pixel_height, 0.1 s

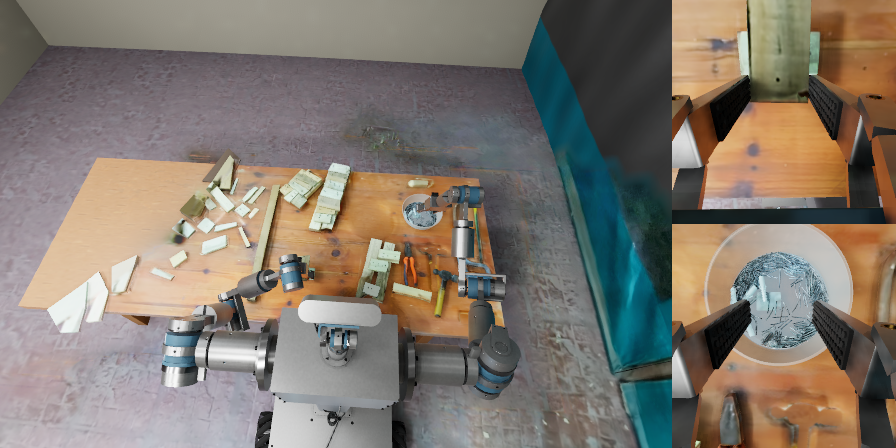R 405 1284 829, 1 91 41, 100 0 -2, 56. L -126 1318 535, 2 97 24, 100 0 -7, 52. Camera 1385, 1 86 51, 100 -1 0

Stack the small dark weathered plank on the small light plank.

R427212095499499500502 L301278056500499500459
